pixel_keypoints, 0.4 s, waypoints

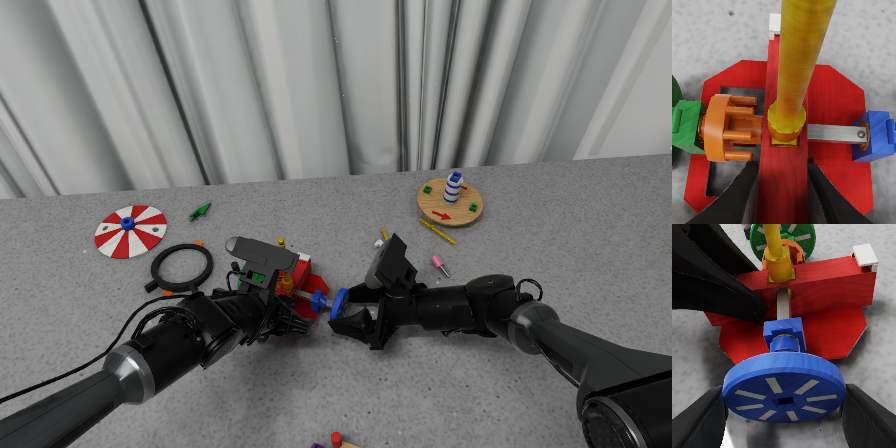R 16 128 714, -84 17 52, 36 -56 75, 59. L -84 121 716, 24 6 97, 93 26 -25, 22. Camera 654, 0 -66 -75

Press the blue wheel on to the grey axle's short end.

R577613506499636528508610484 L410635500450623504438617496
